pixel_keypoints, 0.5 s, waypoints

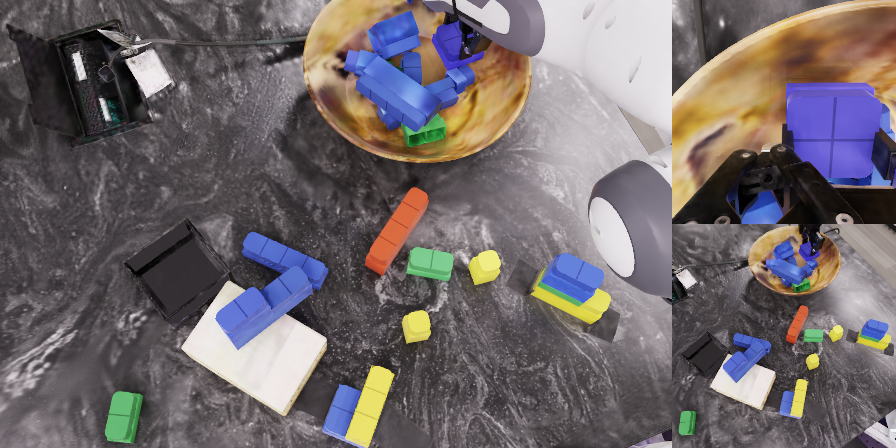R 193 -293 1052, 0 38 93, 35 87 -36, 56. Camera 930, 0 -38 -92

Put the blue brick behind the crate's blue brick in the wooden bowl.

R631147502612212495622238508
